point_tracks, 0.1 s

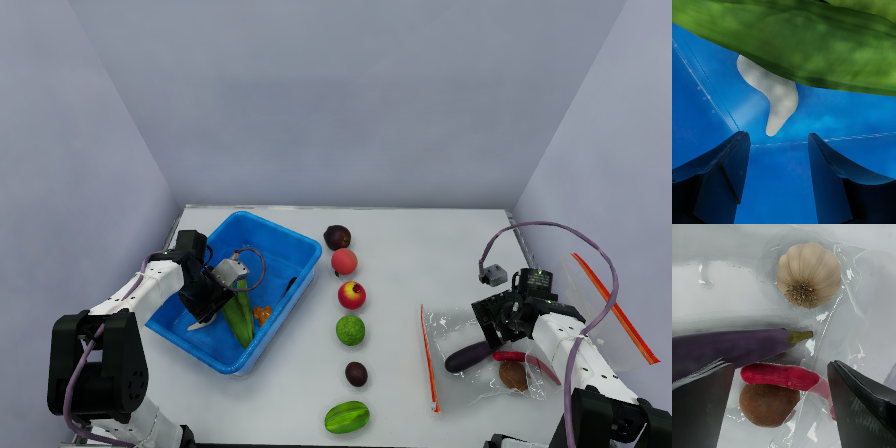R 394 247 818, 5 22 97, 92 -38 4, 70. L -334 217 875, 4 46 89, 69 63 -36, 47. Camera 864, -1 -66 -75
0: (527.7, 332.9, 0.701)
1: (485.6, 336.2, 0.816)
2: (520.0, 321.3, 0.820)
10: (183.3, 297.0, 0.769)
11: (211.2, 319.7, 0.863)
12: (196.5, 300.6, 0.887)

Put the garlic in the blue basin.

0: (525.1, 329.1, 0.707)
1: (484.5, 325.8, 0.828)
2: (521.4, 315.4, 0.823)
10: (183.3, 297.1, 0.769)
11: (211.4, 320.0, 0.863)
12: (196.5, 300.6, 0.888)
